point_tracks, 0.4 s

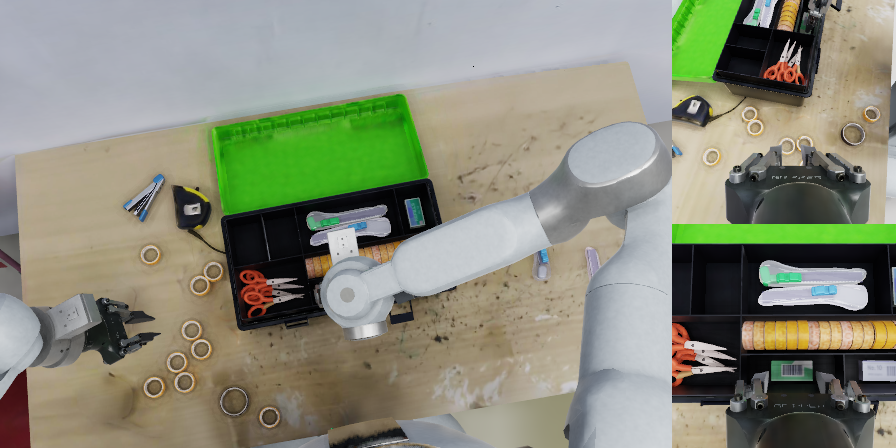R 16 111 1270, -3 7 100, 98 -18 4, 57. L -281 158 1163, 42 7 91, 39 89 -24, 23. Camera 1340, 0 -27 -96
0: (348.6, 291.3, 1.151)
1: (322.9, 294.3, 1.269)
2: (368.1, 286.0, 1.272)
10: (98.1, 331.6, 1.054)
11: (157.7, 340.0, 1.158)
12: (148.4, 313.8, 1.168)

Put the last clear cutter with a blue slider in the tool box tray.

0: (362.6, 281.6, 1.092)
1: (333.1, 283.7, 1.210)
2: (380.5, 275.3, 1.214)
10: (98.1, 331.6, 1.054)
11: (157.6, 339.7, 1.158)
12: (148.5, 314.2, 1.168)
